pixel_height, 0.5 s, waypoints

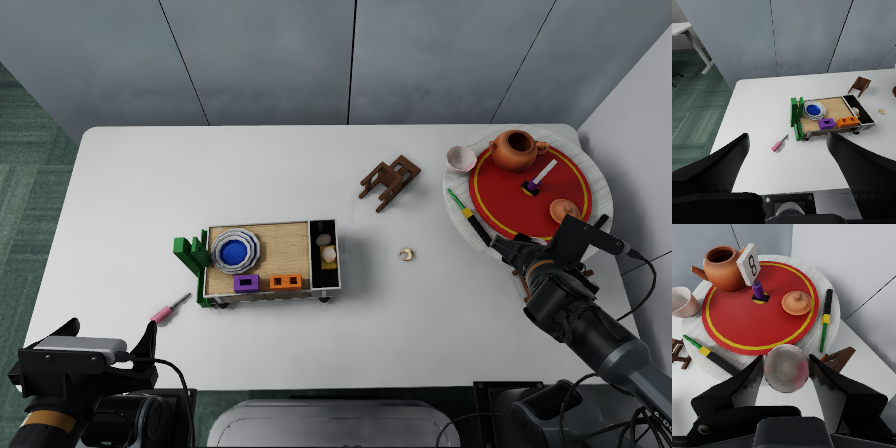R 352 667 252, 33 74 58, 86 1 -51, 57. L -292 571 102, 1 54 84, 100 4 -3, 100. Camera 837, 1 91 41, 100 -1 0

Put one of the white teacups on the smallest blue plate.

R534237206498492500496 L112330266500500500500
